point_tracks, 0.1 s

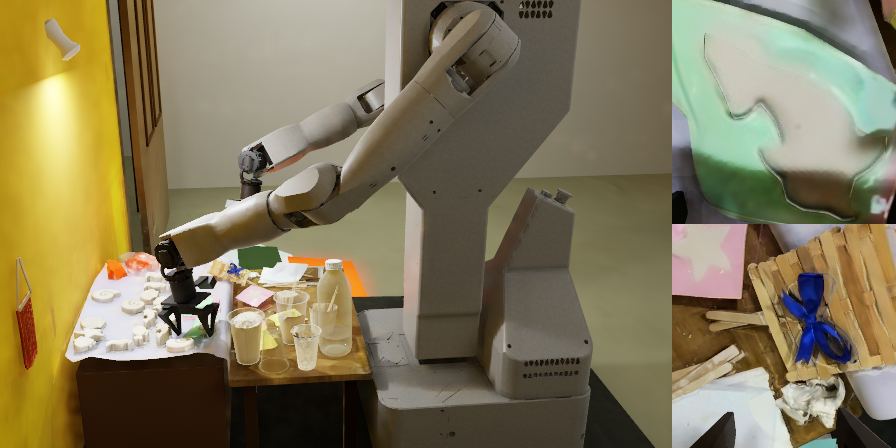R -256 31 2206, -10 99 10, -93 -13 35, 47. L -342 258 1859, 17 93 33, 90 -1 -43, 89. Base. Camera 940, 0 -94 -34
0: (250.5, 193.2, 2.194)
1: (257.2, 236.4, 2.194)
2: (236.5, 233.3, 2.218)
10: (182.4, 286.1, 1.819)
11: (213.0, 332.1, 1.835)
12: (176.0, 330.0, 1.882)
base: (0.000, 0.000, 0.000)

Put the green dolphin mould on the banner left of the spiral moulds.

0: (250.4, 194.4, 2.193)
1: (258.5, 237.6, 2.193)
2: (236.0, 234.4, 2.218)
10: (182.9, 273.9, 1.812)
11: (213.5, 320.3, 1.827)
12: (176.0, 318.4, 1.875)
